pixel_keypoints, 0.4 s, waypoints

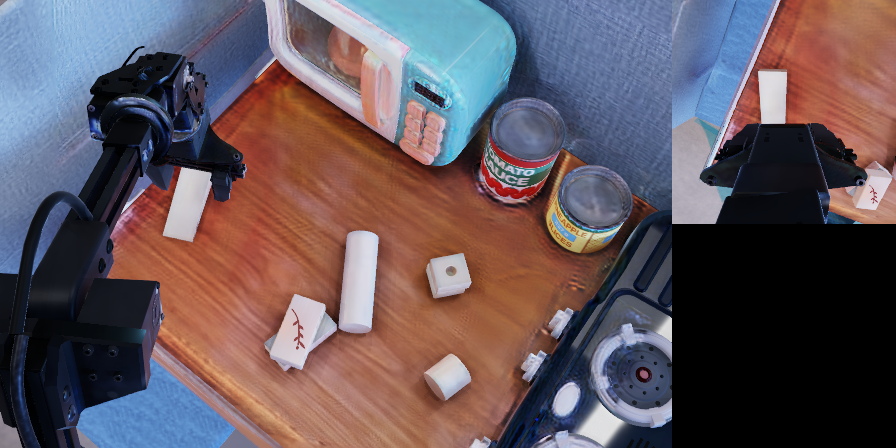R -130 -43 804, 0 42 91, 98 19 -8, 43. Camera 778, 0 -41 -91

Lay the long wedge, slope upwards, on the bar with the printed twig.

R331322512317417511388437511
